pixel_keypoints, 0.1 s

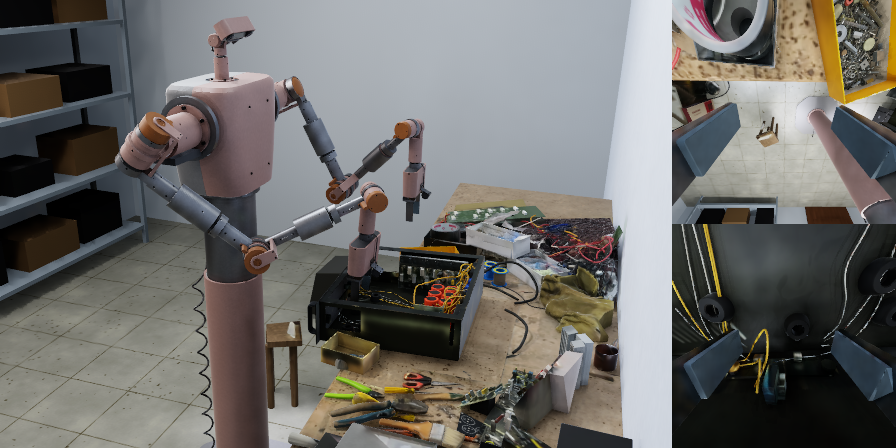R 67 185 1872, -7 93 37, -39 31 -87, 78. L 253 -34 2249, -1 95 32, -35 30 -89, 78. Camera 879, 0 -94 -34

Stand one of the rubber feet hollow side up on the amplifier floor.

R527543501530592501517613501 L578432500
